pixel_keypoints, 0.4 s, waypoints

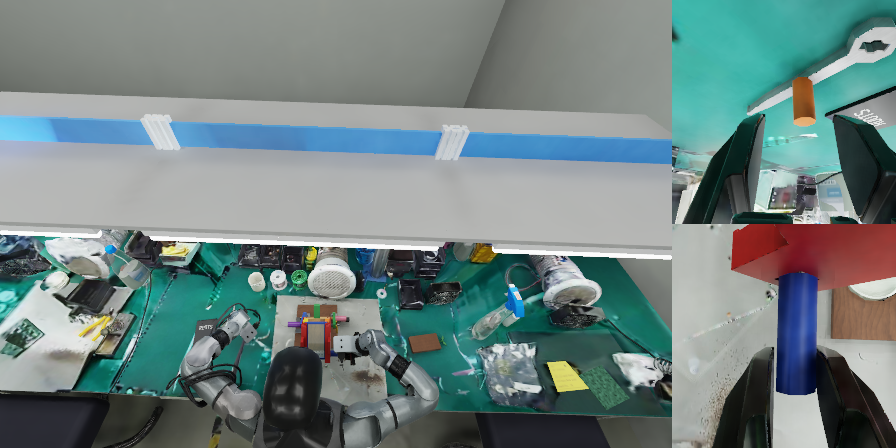R 24 446 930, -54 56 63, -3 -76 64, 19. L -396 370 1039, -45 31 84, -62 57 -54, 39. Camera 1090, 2 -64 -76

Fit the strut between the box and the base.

R528679500507700504507686497 L400643523391651523401637517
